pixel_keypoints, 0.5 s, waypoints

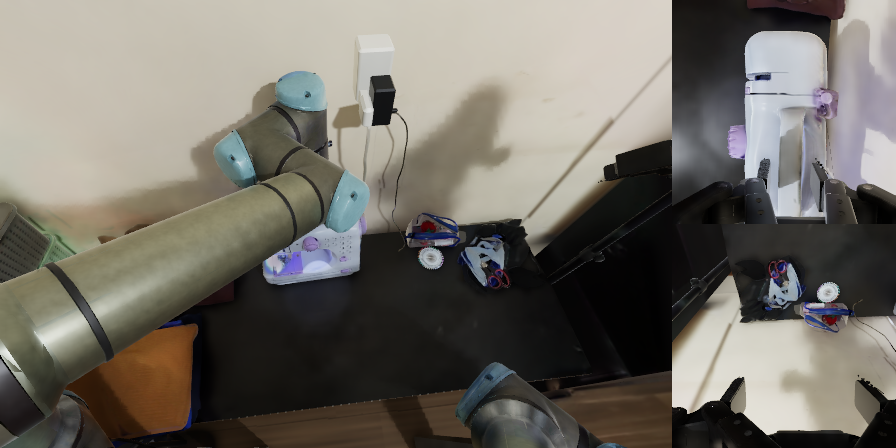R 422 -73 433, -1 8 100, -100 6 -1, 87. L -52 -29 721, 0 55 84, -15 -83 54, 36. Camera 852, 0 -55 -84

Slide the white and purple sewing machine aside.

L474433508476471504479496510
